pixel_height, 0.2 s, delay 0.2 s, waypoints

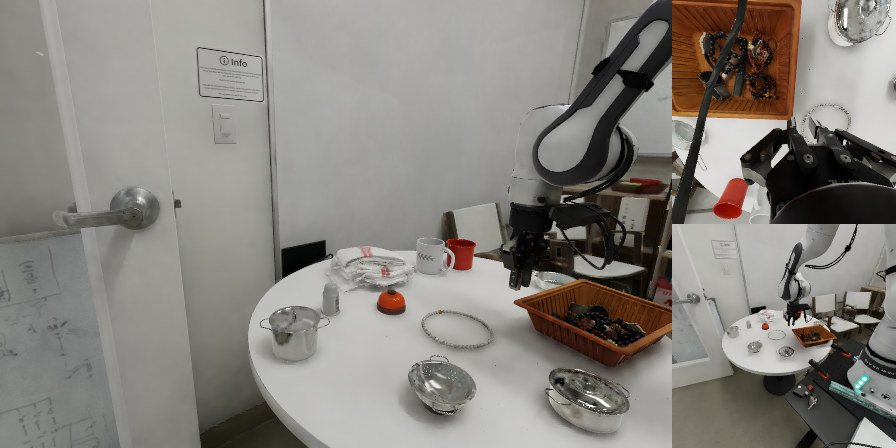R 381 286 648, -2 100 -1, -87 -2 -50, 25. Camera 403, 0 25 97, 100 -1 0

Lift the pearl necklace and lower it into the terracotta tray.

R488290082501505498501
